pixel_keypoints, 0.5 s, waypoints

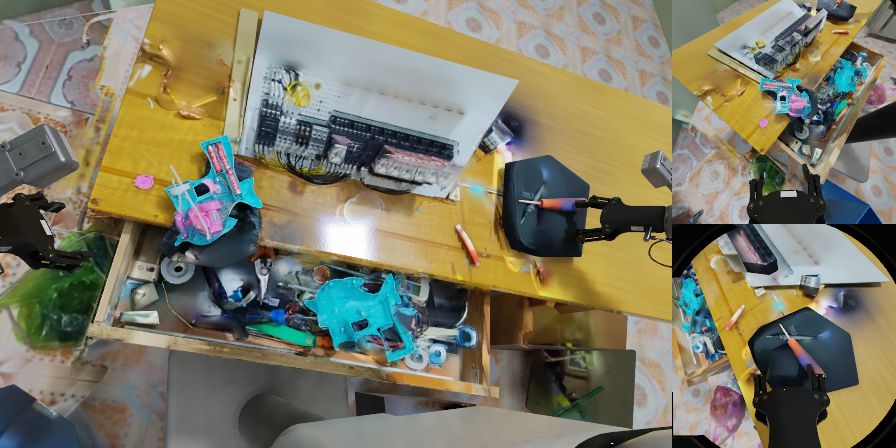R 473 -11 833, -69 -2 72, 52 -71 48, 70. L -349 10 554, 16 2 99, 51 85 -10, 68. Camera 811, 30 -29 -91

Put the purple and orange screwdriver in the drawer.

R836480490754510502767456499 L146510500250556500217466501
